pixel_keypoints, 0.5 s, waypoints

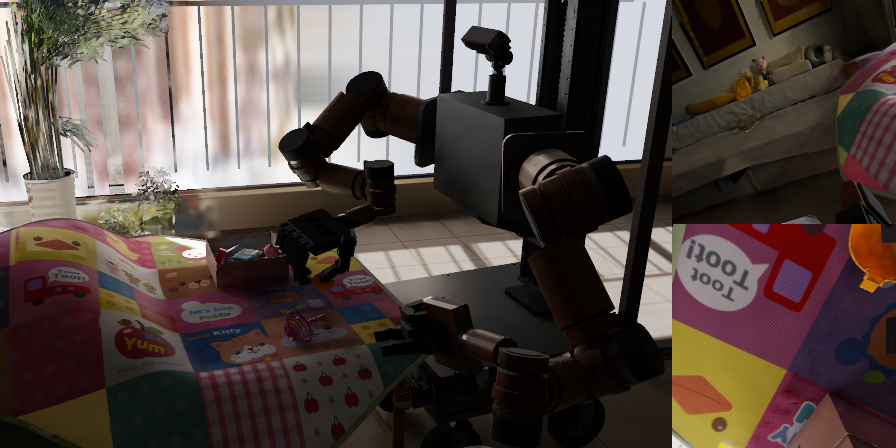R -74 152 1910, -8 94 34, 99 5 11, 4, tips -98 -84 138, -83 -95 137, -48 -93 126, -37 -90 42, -19 -109 34. L 103 282 1393, -85 49 -17, -47 -58 67, 151, tips -95 46 167, -184 208 114, -159 232 111, -37 91 42, -19 109 34. Camera 843, 0 -94 -34

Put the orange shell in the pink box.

R471517498463582496469582496t499499499i499499499m500499501r500500500l500500501 Lt501500500i501499501m500500500r500500499l500500500
